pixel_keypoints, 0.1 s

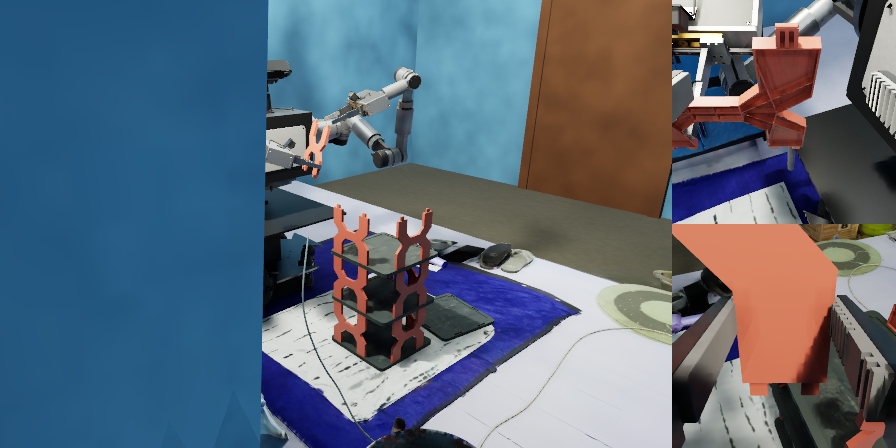R -64 -179 1505, 88 21 41, 34 32 -88, 35. L -14 -334 1588, -88 44 -17, -34 -33 88, 70. Camera 938, 0 -94 -34

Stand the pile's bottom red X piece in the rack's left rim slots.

R442396500478411490480413510 L524326499487346495495352501
